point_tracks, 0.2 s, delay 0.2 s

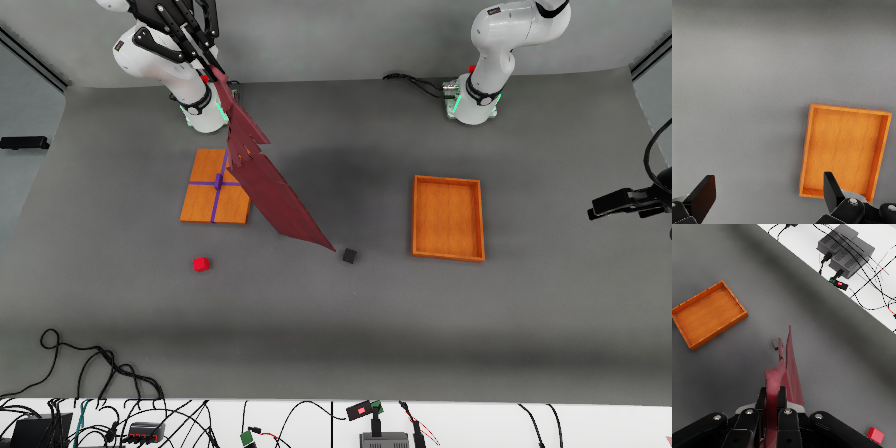R -190 -237 438, 41 61 68, -68 70 -22, 12. L 535 -18 545, 6 29 96, -100 4 5, 89. Camera 941, -4 -34 -94
0: (146.0, -22.2, 0.357)
1: (221.2, 64.7, 0.442)
2: (205.3, 76.7, 0.435)
10: (683.1, 189.5, 0.431)
11: (584.2, 215.6, 0.548)
12: (643.9, 213.5, 0.543)

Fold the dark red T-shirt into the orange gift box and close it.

0: (190.8, -14.6, 0.400)
1: (249.1, 64.9, 0.484)
2: (240.4, 71.9, 0.480)
10: (683.1, 189.5, 0.431)
11: (584.2, 215.6, 0.548)
12: (643.9, 213.5, 0.542)
